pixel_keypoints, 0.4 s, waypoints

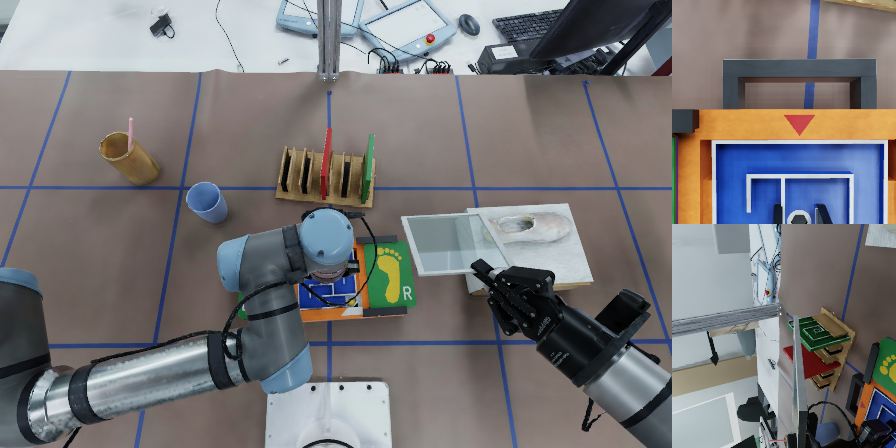R 215 67 496, -55 -57 61, 1 73 68, 6. L -21 117 759, -3 33 94, 100 -5 5, 29. Camera 820, 2 -35 -94

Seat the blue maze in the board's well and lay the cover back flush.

R720662502646561505642574497 L491560512495577509486578511
